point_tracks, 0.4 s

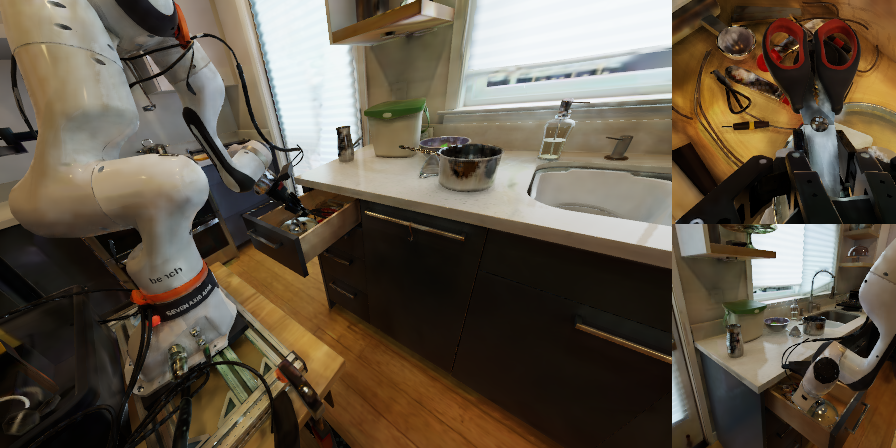R -128 -46 911, 71 58 41, 10 49 -87, 22. Camera 315, -13 -85 -51
0: (280.9, 194.0, 0.862)
1: (304.8, 210.3, 0.929)
2: (304.5, 215.0, 0.892)

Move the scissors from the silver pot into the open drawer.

0: (287.9, 196.3, 0.876)
1: (311.3, 213.3, 0.931)
2: (311.2, 215.6, 0.913)
